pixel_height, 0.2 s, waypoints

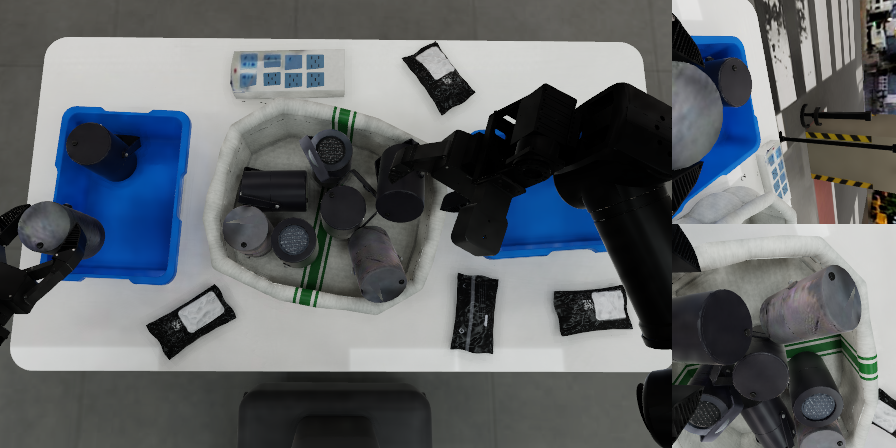R 127 683 169, -39 92 -4, -86 -35 37, 86. L -409 692 130, 32 38 87, 94 0 -35, 75. Camera 874, 1 99 17, 100 -1 0

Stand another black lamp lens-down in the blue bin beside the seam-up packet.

R408196169505503504508 L065219161501499499460
